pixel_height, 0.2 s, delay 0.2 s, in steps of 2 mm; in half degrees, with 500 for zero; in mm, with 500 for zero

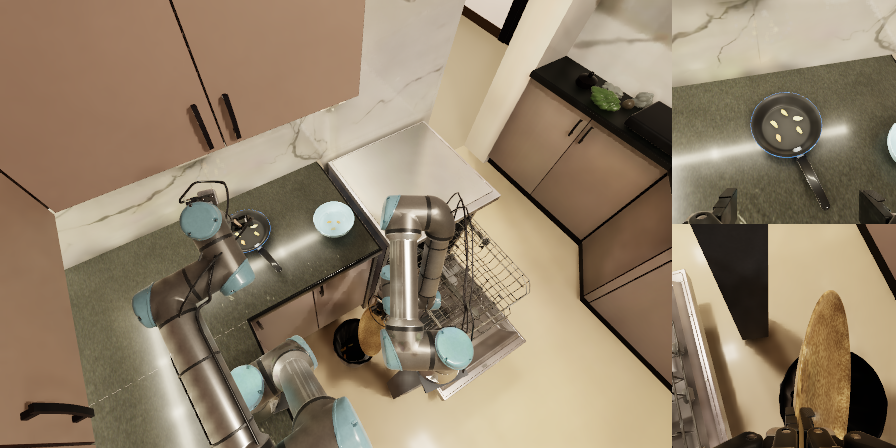R 221 1561 459, -1 95 -30, -98 -7 -19, 5. L -304 827 491, -13 88 45, 95 -2 31, 88. Camera 1960, 0 85 53, 100 0 0

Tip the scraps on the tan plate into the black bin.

R400305266490503561495
